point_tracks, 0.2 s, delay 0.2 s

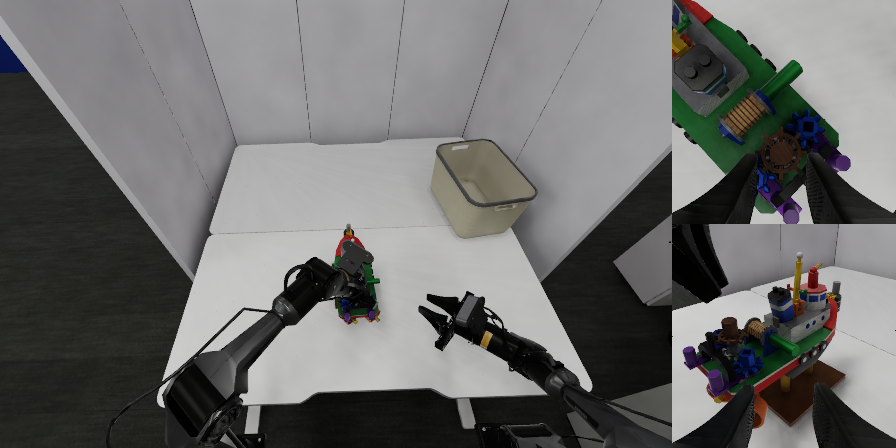R 225 198 739, -74 -32 59, 65 -58 50, 35. L 49 158 758, 34 27 90, 76 48 -43, 29. Camera 929, -3 -65 -76
0: (477.2, 330.4, 0.669)
1: (421.9, 312.7, 0.726)
2: (432.9, 296.8, 0.753)
10: (339.7, 282.4, 0.650)
11: (363.3, 292.3, 0.748)
12: (348.0, 281.3, 0.769)

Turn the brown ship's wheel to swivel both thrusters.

0: (477.3, 330.4, 0.669)
1: (422.0, 312.7, 0.726)
2: (433.1, 296.7, 0.753)
10: (341.7, 284.3, 0.666)
11: (367.0, 295.5, 0.760)
12: (347.2, 281.2, 0.788)
